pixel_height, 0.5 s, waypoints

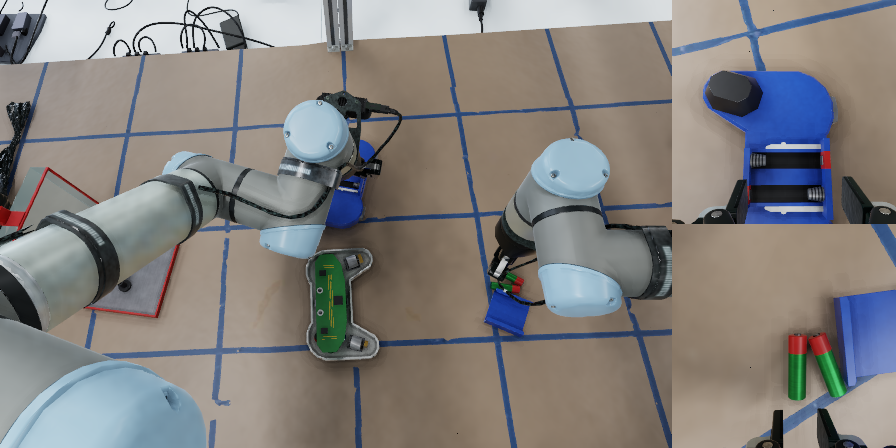R 242 777 277, 0 100 0, -54 0 -84, 25. L -23 745 451, 9 92 37, 98 -1 -22, 64. Camera 823, -5 91 42, 100 6 0

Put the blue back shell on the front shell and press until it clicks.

R500261046500500500499 L346164078503502500501
